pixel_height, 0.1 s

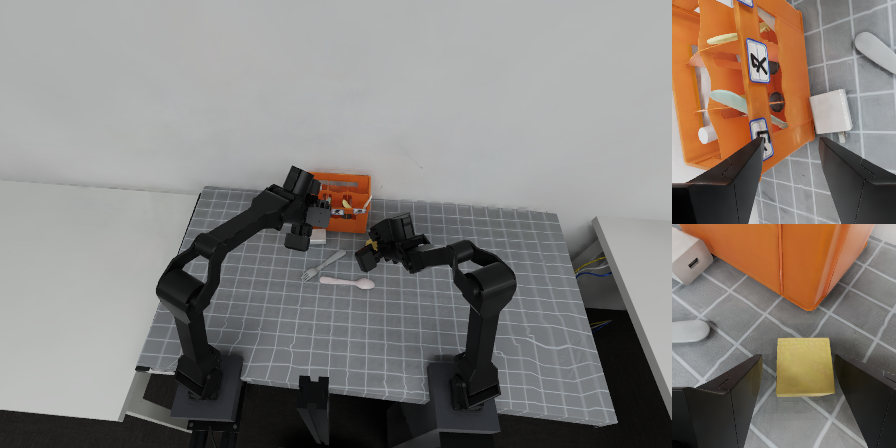R 129 928 565, -39 71 58, 83 0 55, 49. L -54 817 588, 31 81 49, -18 56 -81, 37. Camera 959, 1 82 57, 100 -2 0

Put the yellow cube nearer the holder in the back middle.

L311237107477467470499
